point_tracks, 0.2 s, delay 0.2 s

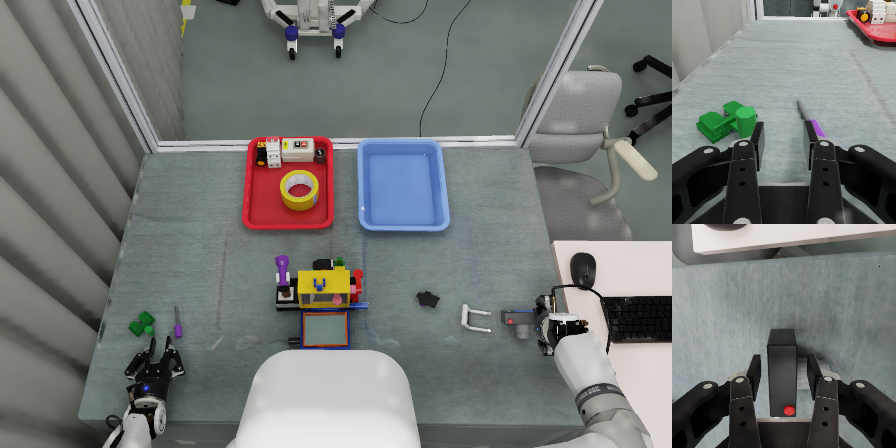R 494 234 1266, 13 4 99, 3 100 -5, 45. L -429 291 1274, -8 -68 73, 100 -7 4, 35. Camera 1292, 0 -49 -87
0: (552.1, 327.6, 1.148)
1: (537.8, 306.7, 1.268)
2: (539.0, 333.4, 1.265)
10: (152.2, 387.2, 1.187)
11: (172.4, 341.7, 1.275)
12: (149.9, 343.5, 1.273)

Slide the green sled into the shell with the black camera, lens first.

0: (552.1, 327.6, 1.148)
1: (537.8, 306.6, 1.268)
2: (539.0, 333.4, 1.265)
10: (140.0, 390.6, 1.192)
11: (158.5, 343.8, 1.277)
12: (136.4, 346.2, 1.273)
